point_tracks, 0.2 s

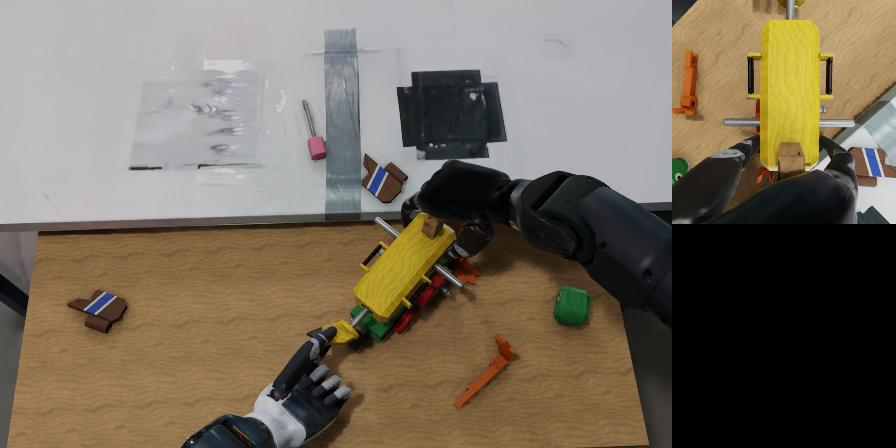R 119 21 921, -14 55 83, -76 -60 27, 56, tips 0 94 172, 1 167 187, -13 98 116, -31 103 119, -51 105 116. L -4 133 899, 35 -89 30, 11 35 93, 16, tips 37 96 172, 37 132 182, 37 94 119, 53 96 115, 70 102 112. Camera 905, 0 -42 -91
0: (456.7, 184.0, 0.822)
1: (454.7, 258.8, 0.911)
2: (407.1, 222.5, 0.931)
3: (0.000, 0.094, 0.172)
4: (0.001, 0.167, 0.187)
5: (-0.013, 0.098, 0.116)
6: (-0.031, 0.103, 0.119)
7: (-0.051, 0.105, 0.116)
10: (297.1, 426.6, 0.863)
11: (334.3, 335.0, 0.916)
12: (331.0, 328.7, 0.882)
13: (0.037, 0.096, 0.172)
14: (0.037, 0.132, 0.182)
15: (0.037, 0.094, 0.119)
16: (0.053, 0.096, 0.115)
17: (0.070, 0.102, 0.112)

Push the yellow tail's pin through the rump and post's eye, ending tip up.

0: (445.1, 195.0, 0.822)
1: (428.7, 259.8, 0.914)
2: (409.0, 245.8, 0.922)
4: (0.001, 0.166, 0.187)
10: (296.2, 426.4, 0.869)
11: (333.9, 334.0, 0.911)
12: (331.7, 330.7, 0.892)
13: (0.037, 0.095, 0.172)
14: (0.037, 0.131, 0.182)
17: (0.070, 0.102, 0.111)
